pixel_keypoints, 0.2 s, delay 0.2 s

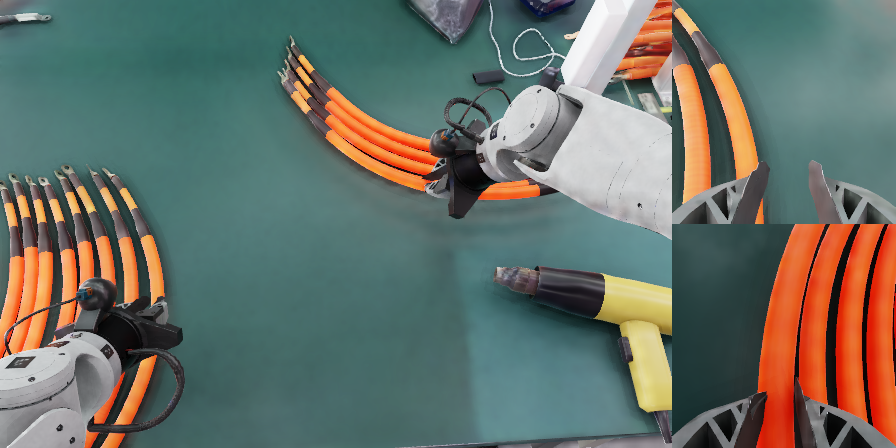R 143 -63 904, -42 17 89, 28 -91 30, 18. L -243 103 768, 11 -26 96, 99 -2 -12, 26. Camera 804, 0 -50 -86

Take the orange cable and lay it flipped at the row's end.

R626346403574392419579376415 L255645451340571436304583460
